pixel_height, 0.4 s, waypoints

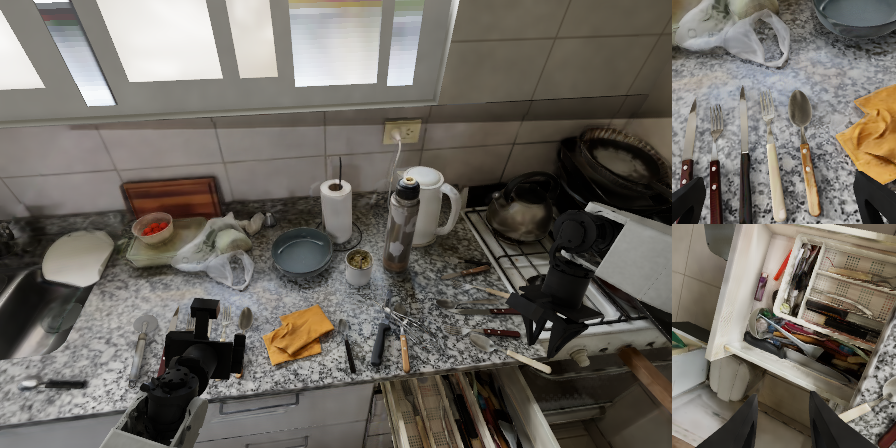R 357 542 286, -14 89 -43, -41 34 85, 31. L -240 604 336, -9 60 79, 99 14 0, 89. Base. Head 0 42. Camera 761, 0 67 74, 100 0 0

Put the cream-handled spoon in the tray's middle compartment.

R542346219500500500501 L215338157500500500499 B518509499
